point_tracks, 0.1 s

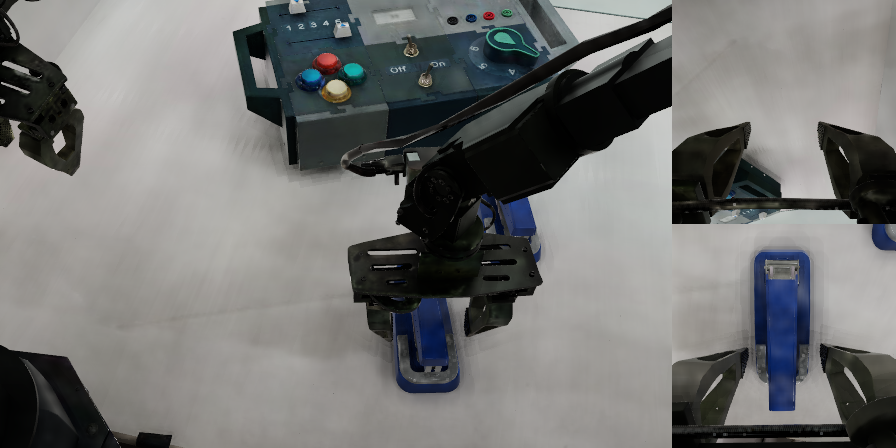R 86 96 599, 1 61 79, 100 -3 1, 67. L -258 -65 557, 7 46 88, -90 -36 25, 68. Camera 567, 0 -61 -80
0: (445.8, 253.4, 0.504)
1: (382.3, 329.1, 0.599)
2: (476.3, 326.3, 0.600)
10: (-47.2, 50.4, 0.451)
11: (-4.3, 131.6, 0.568)
12: (75.7, 165.3, 0.546)

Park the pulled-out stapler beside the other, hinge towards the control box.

0: (445.2, 253.3, 0.507)
1: (381.8, 328.5, 0.602)
2: (475.9, 325.8, 0.602)
10: (-47.1, 50.6, 0.451)
11: (-4.1, 131.8, 0.568)
12: (75.7, 165.6, 0.546)
